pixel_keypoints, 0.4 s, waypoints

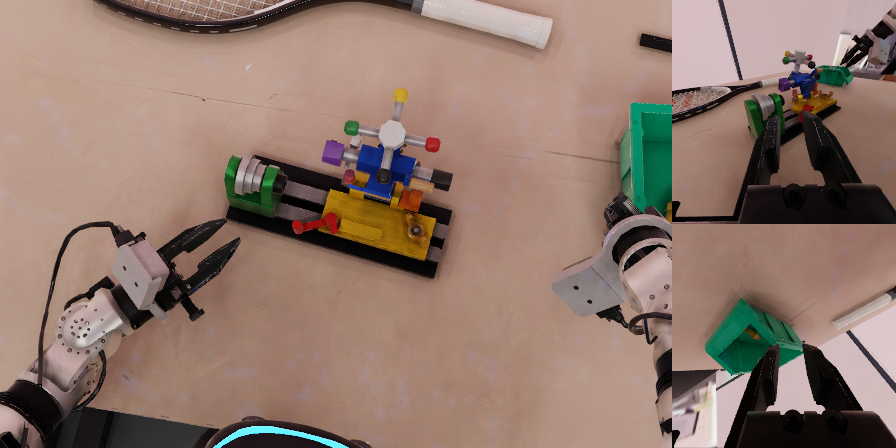R 302 -9 871, 13 -35 93, -70 -69 -16, 25. L -117 12 873, 79 -60 14, 61 76 -23, 23. Camera 936, 0 -28 -96

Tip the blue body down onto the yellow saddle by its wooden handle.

R775510486729503496714439490 L295621500402544500376493501
